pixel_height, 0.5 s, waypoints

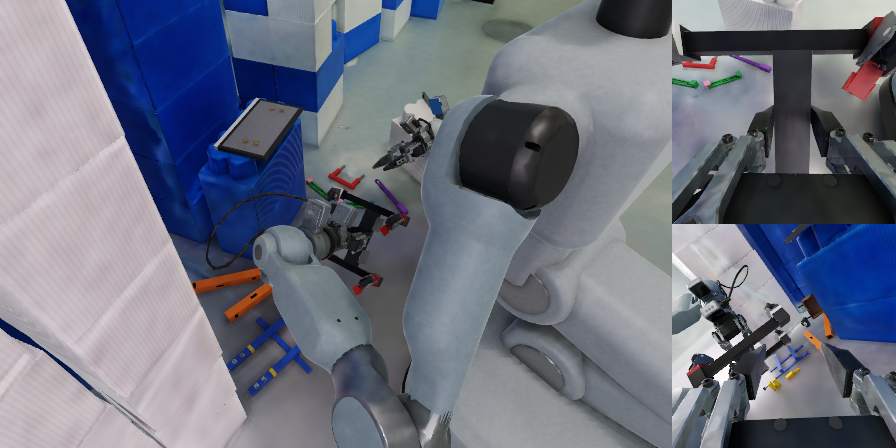R 118 718 835, -83 16 -54, -38 54 75, 57. L 67 756 648, 54 56 63, 80 -10 -59, 34. Camera 1000, 0 75 67, 100 0 0

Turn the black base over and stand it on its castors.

R391179280463517499501 L362223283506493457466
